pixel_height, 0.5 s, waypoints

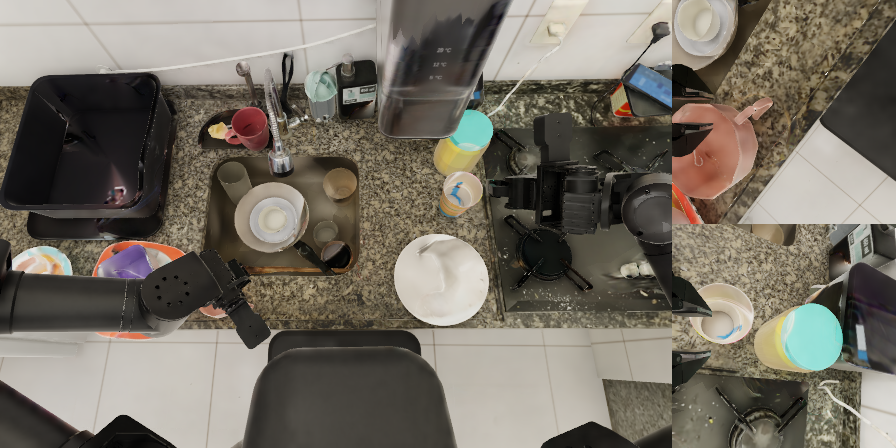R 307 733 331, -19 85 50, 98 13 15, 29. L -244 848 156, -16 98 13, -80 -5 -59, 20. Camera 1048, -2 94 33, 100 2 0

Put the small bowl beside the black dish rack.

R499186315500500500501 L235264228499499495501
